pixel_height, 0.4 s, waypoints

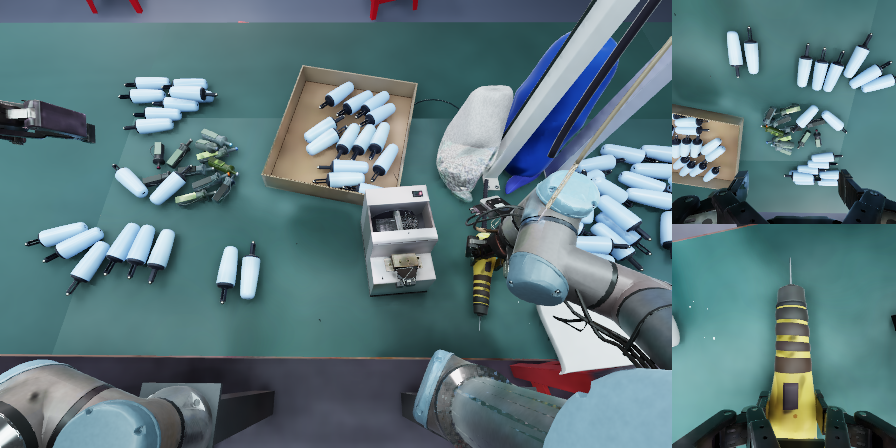R 336 730 248, -1 100 0, -97 -1 24, 47. L -367 344 294, 2 88 48, -100 2 2, 88. Camera 757, -1 90 43, 100 1 0

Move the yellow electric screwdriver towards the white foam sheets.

R498264043500504500460
